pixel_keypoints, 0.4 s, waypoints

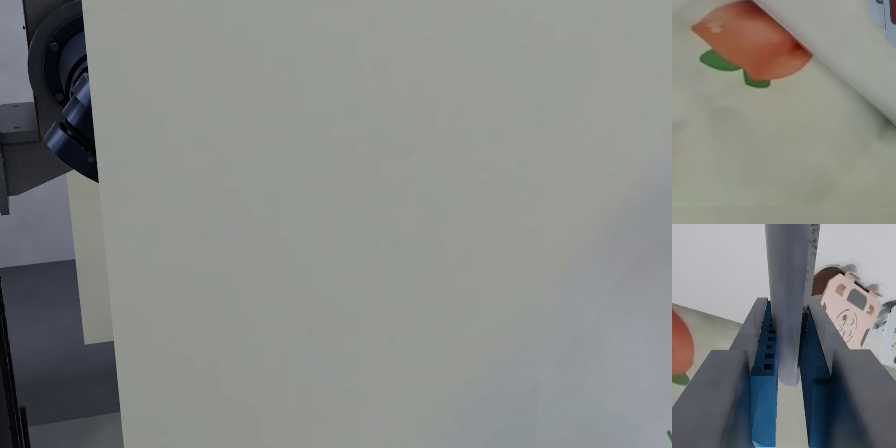R 179 15 1339, 25 54 80, -82 -32 47, 7. L -91 -162 1925, 28 32 91, -62 78 -8, 92. Camera 742, 0 -93 -37

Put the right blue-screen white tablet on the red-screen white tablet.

R613438559630494564621481561 L433338500437408500471346500
